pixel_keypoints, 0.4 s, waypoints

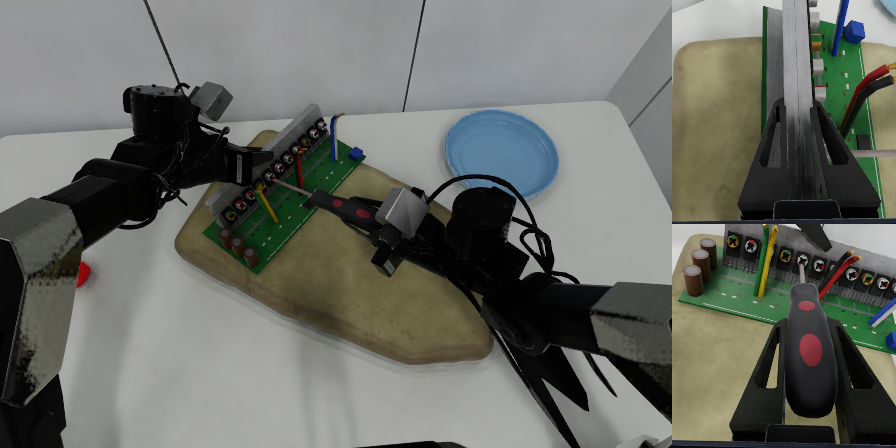R 23 -16 578, -80 -37 47, 50 -84 19, 26. L -110 -106 673, 66 -23 72, 74 34 -58, 16. Camera 646, 0 -48 -88

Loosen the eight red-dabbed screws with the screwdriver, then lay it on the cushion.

R601522504517489526517470493 L361412500434402507426397494
